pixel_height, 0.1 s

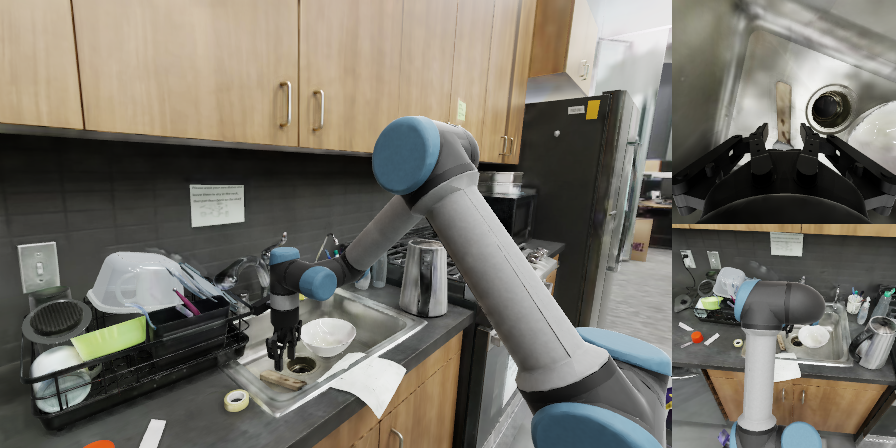R -125 508 804, 1 100 0, 43 0 90, 50. Camera 579, 0 17 99, 100 -2 0

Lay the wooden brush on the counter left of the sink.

R285365054500500500500
